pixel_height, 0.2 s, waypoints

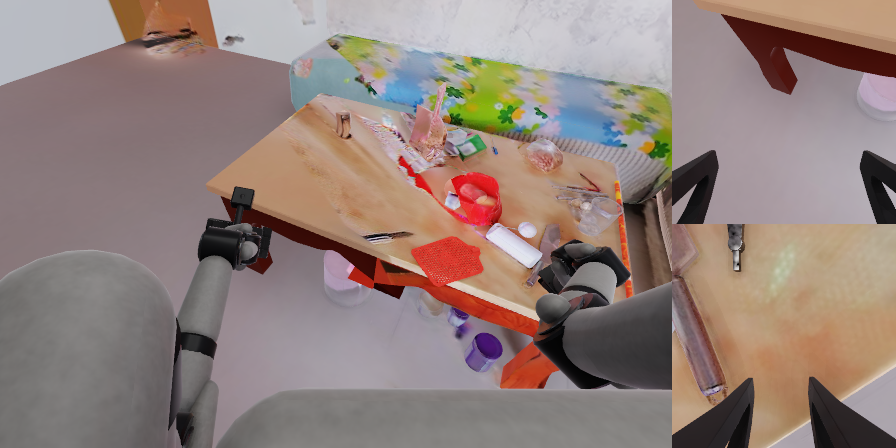R 526 672 428, 29 91 30, 44 15 -89, 33. L -215 581 524, -12 68 72, 98 20 -3, 89. Base. Camera 715, 1 72 70, 100 -1 0

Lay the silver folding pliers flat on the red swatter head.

R558296037494502498501 L243236134500500500499
